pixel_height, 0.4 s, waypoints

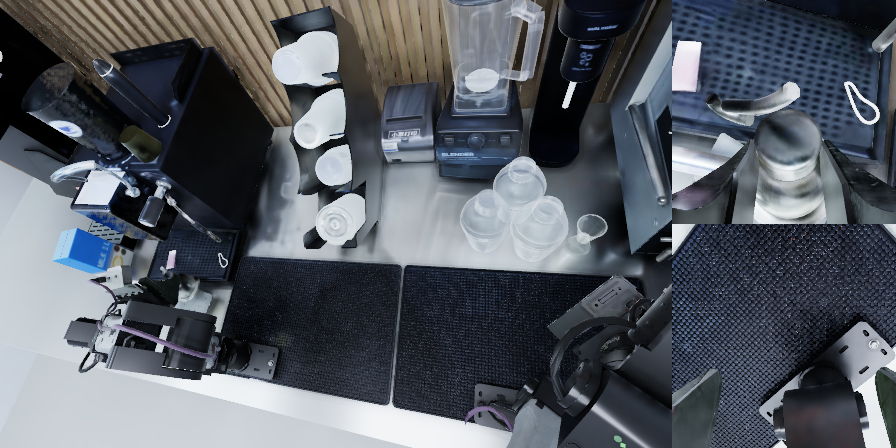R 183 574 55, 41 83 37, 57 8 -82, 87. L -664 686 260, -5 32 95, 99 -7 8, 35. Camera 810, -28 85 44, 95 32 0

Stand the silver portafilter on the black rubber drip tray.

R612351236500500500500 L165273151516513507482
